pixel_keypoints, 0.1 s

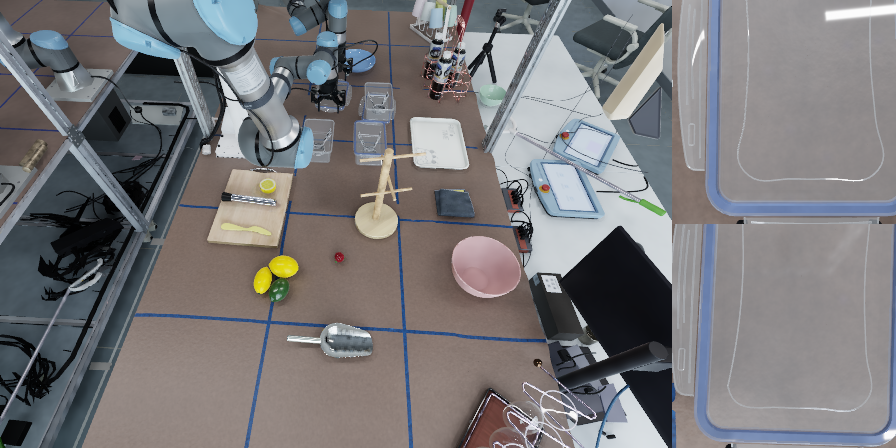R -31 -488 1482, 0 53 85, 99 13 -8, 79. L 2 -676 1609, -3 61 79, -99 -13 7, 79. Camera 1002, 1 -57 -82

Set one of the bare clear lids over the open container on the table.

R491287464482323466502327467 L500238469490277471509279472
